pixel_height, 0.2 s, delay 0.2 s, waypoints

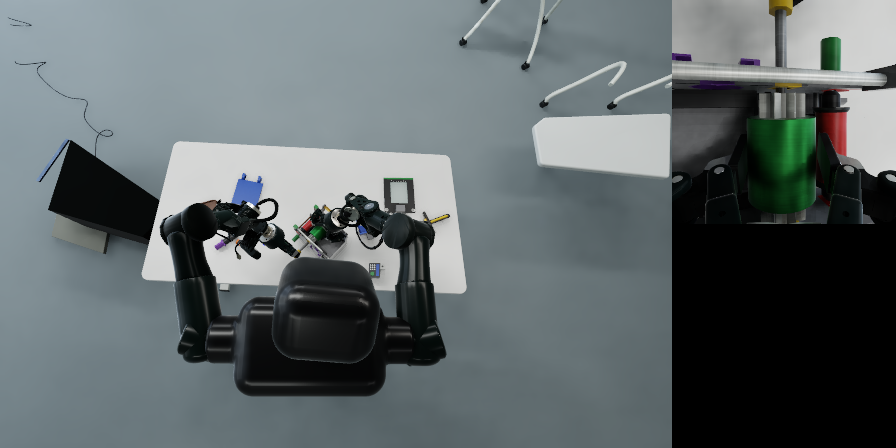R -53 1193 362, -48 88 -3, -68 -34 65, 53. L -134 1186 280, 48 85 -21, -63 50 59, 16. Camera 1283, 1 95 31, 100 -1 0

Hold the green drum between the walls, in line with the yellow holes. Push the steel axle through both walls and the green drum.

R318232091500501499499 L300248097500499500496
